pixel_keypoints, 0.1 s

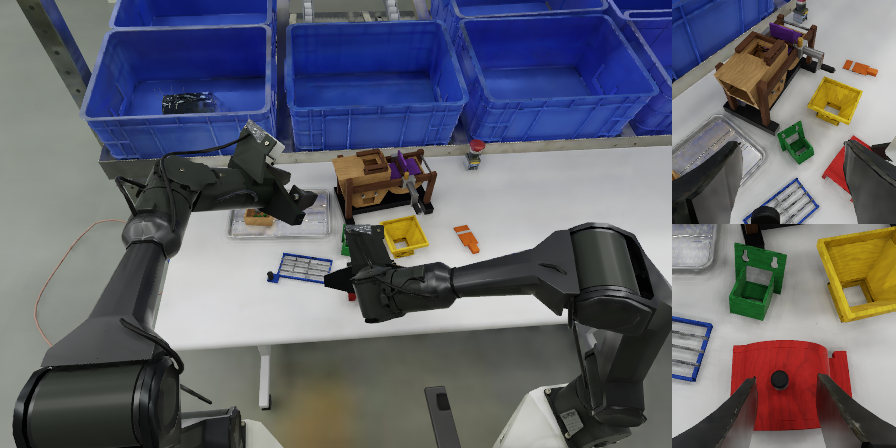R 63 90 761, 4 -2 100, 100 -6 -4, 34. L -64 -59 656, 60 -8 79, 68 57 -46, 60. Camera 733, 0 -63 -78

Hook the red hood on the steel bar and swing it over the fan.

R535586527516573522546570522 L403447500478467498445426501
